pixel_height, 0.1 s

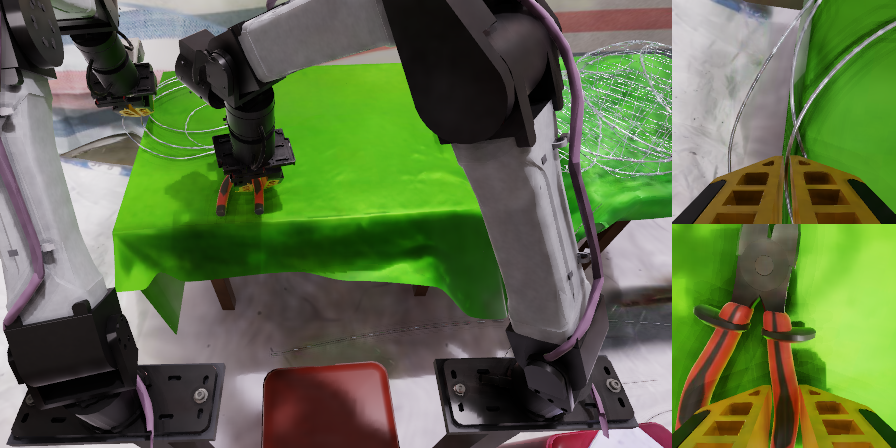R -111 450 446, -10 97 21, 95 3 32, 16. L -345 450 626, -8 93 35, 97 -1 23, 3. Camera 473, 2 78 63, 100 -3 0

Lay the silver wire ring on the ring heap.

R258185015502500496484 L139106029503500500497
